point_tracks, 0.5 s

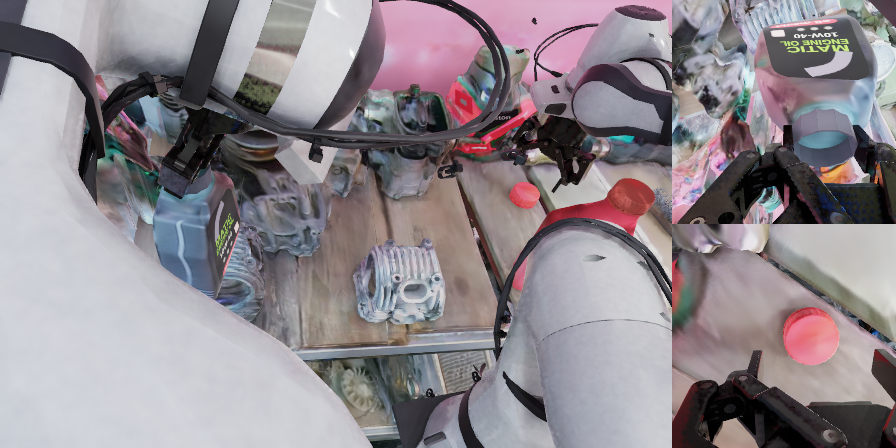R 401 -94 950, -11 62 78, 66 63 -41, 87. L -159 -57 508, -49 45 75, -27 74 -61, 50. Camera 698, 10 -62 -78
0: (564.5, 130.7, 0.856)
1: (513.7, 161.6, 0.971)
2: (558.3, 193.1, 0.928)
10: (221.6, 98.8, 0.418)
11: (172.1, 193.8, 0.486)
12: (202.1, 149.8, 0.529)

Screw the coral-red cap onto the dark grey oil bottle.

0: (564.6, 130.8, 0.856)
1: (513.7, 161.6, 0.971)
2: (558.5, 193.2, 0.927)
10: (297.2, 82.4, 0.442)
11: (250.5, 158.1, 0.530)
12: (264.3, 142.7, 0.547)
